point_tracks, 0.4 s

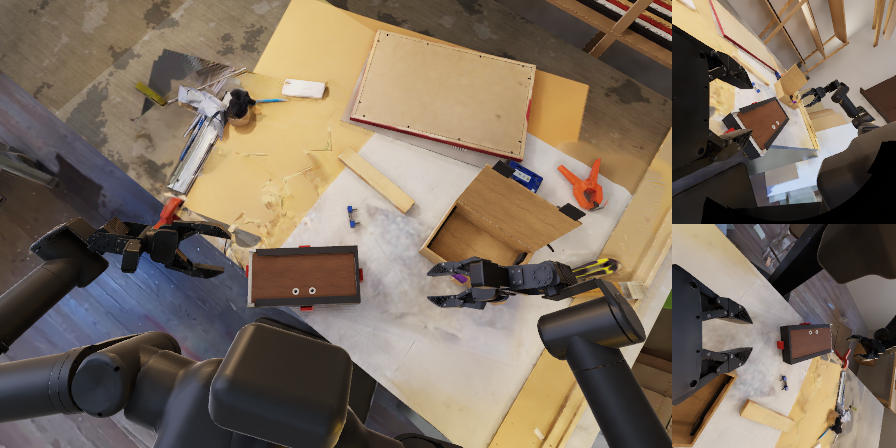R 217 133 806, -63 19 75, 5 -96 29, 47. L -249 69 830, 94 19 29, -26 94 21, 79. Camera 957, 1 -29 -96
0: (483.4, 279.3, 0.716)
1: (433.6, 298.9, 0.796)
2: (432.7, 268.7, 0.816)
10: (172.2, 244.6, 0.795)
11: (223.7, 273.5, 0.840)
12: (232.2, 233.6, 0.820)

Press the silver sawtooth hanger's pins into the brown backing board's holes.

0: (483.5, 279.3, 0.715)
1: (433.6, 298.6, 0.796)
2: (432.8, 268.8, 0.815)
10: (178.0, 239.0, 0.797)
11: (228.4, 268.4, 0.848)
12: (237.9, 229.7, 0.820)
